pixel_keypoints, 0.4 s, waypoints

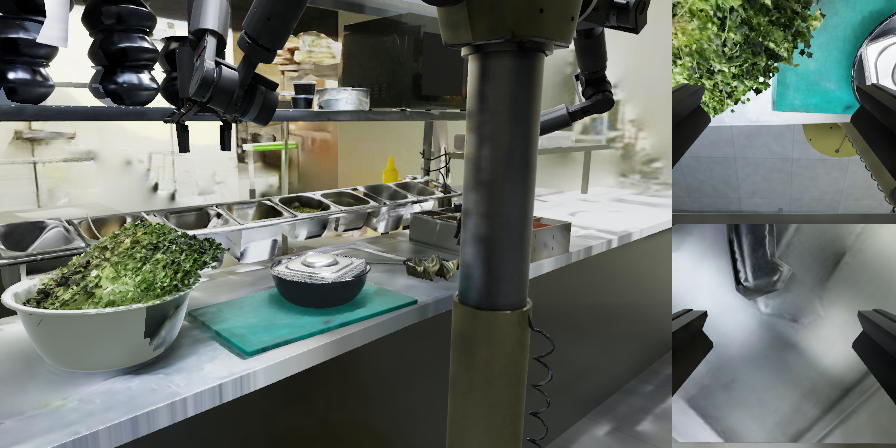R 374 57 1644, -31 92 22, 12 -20 97, 78. L -262 -142 1077, 0 98 19, 74 -13 65, 78. Camera 444, 0 -98 -19

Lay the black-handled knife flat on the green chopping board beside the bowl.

R611475489597535488596524489 L368304500
